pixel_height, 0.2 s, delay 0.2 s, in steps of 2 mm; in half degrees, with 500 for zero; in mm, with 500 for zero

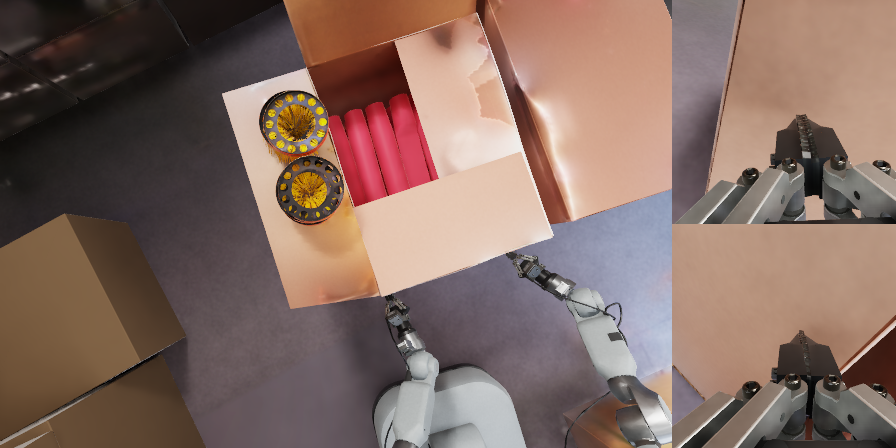R 605 1348 15, -62 50 60, 53 -30 79, 0. L 183 1381 -126, -34 45 83, 77 -38 52, 0. Camera 1794, 0 100 8, 100 0 0

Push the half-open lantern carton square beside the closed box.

R502251219500507500500 L386290208501500500500
